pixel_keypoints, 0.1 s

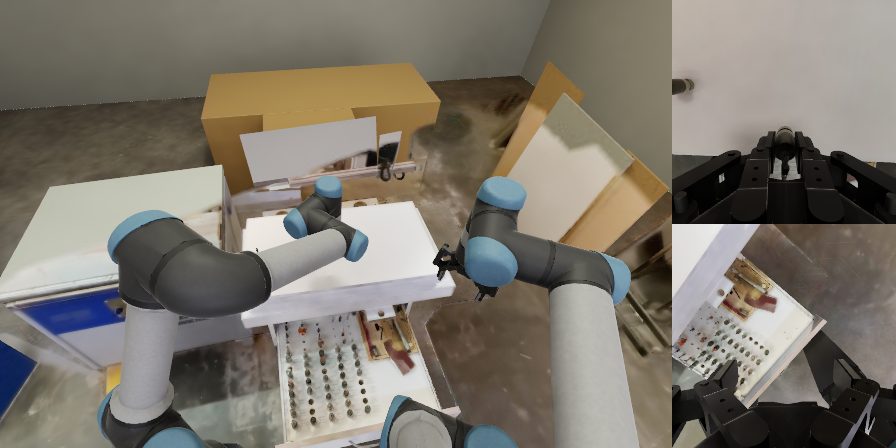R 292 149 788, 0 71 71, 77 45 -44, 85. L -23 95 1116, -1 69 73, 98 -13 14, 17. Camera 987, 0 -69 -73

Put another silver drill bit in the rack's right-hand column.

L496506449499543452493544454
